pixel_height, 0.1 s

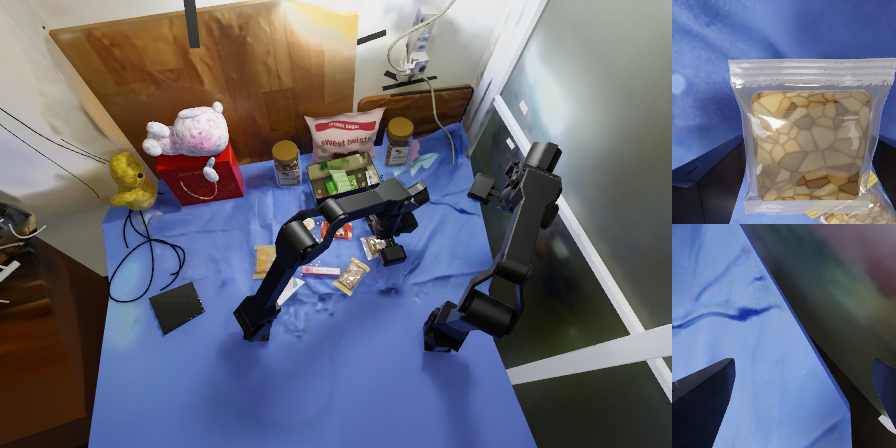R 416 757 461, 22 89 39, 87 0 -49, 69. L 123 912 430, -4 100 -2, 27 -1 -96, 61. Camera 963, 0 88 48, 100 0 0

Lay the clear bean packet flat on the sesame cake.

R504205206500500500499 L380243051501501500498
